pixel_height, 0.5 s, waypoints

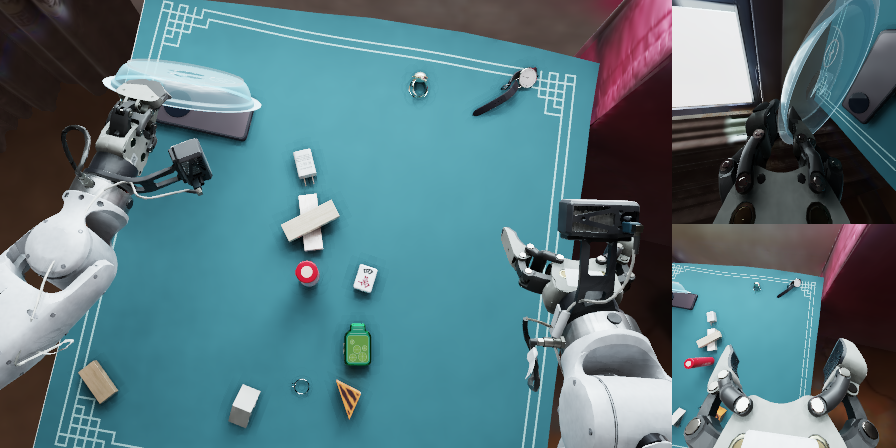R 261 683 107, 2 61 80, 100 0 -2, 121. L -249 756 307, 28 20 94, 3 98 -21, 10. Camera 948, 0 99 16, 100 0 0

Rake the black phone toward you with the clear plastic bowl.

L128148187498504494490
